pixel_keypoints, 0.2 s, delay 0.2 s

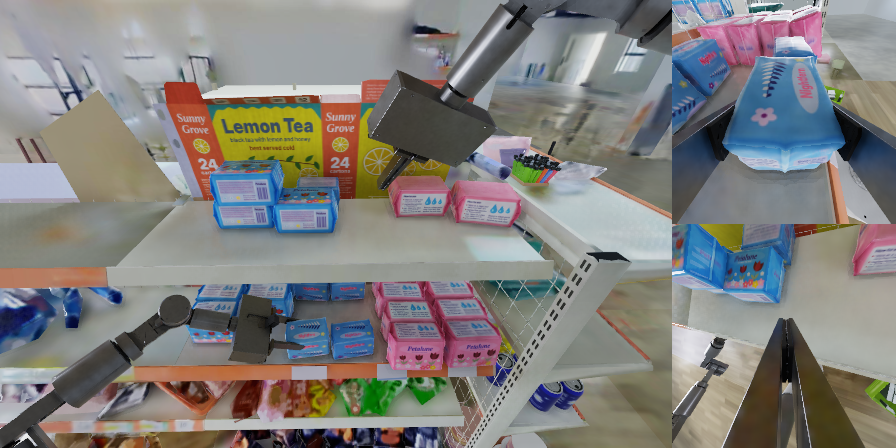R 89 -79 505, -39 52 76, 92 19 34, 0. L -102 308 760, 89 29 35, 13 59 -80, 64. Base. Head 0 33. Camera 733, 0 -84 -55

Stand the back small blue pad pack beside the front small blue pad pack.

R588360500 L421655504464694488463639518 B500500500
